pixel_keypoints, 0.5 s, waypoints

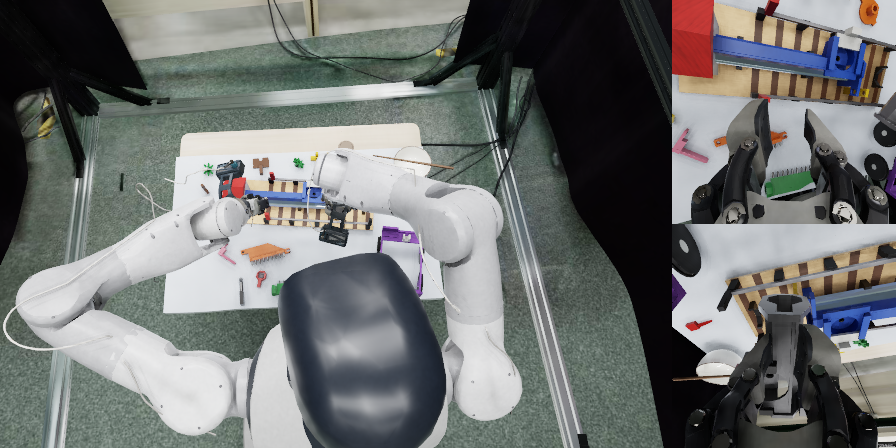R 10 -41 1154, 1 28 96, -96 -25 8, 19. L -199 -58 1146, 25 -22 94, 94 -18 -29, 29. Camera 1235, 0 -34 -94

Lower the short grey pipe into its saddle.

R508446498512471499505471497 L432491536457474534443478531
